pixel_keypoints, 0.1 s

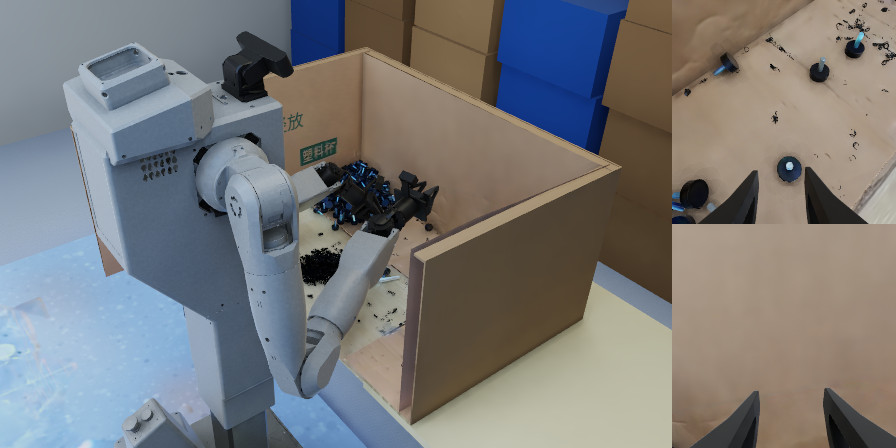R 253 -99 1918, 66 -56 51, 75 38 -55, 39. L 139 -22 2196, 76 59 29, -13 57 -82, 29. Camera 1305, 0 -83 -56

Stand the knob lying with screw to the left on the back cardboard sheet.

R566482500583439501603452499 L516455500544498498545483501
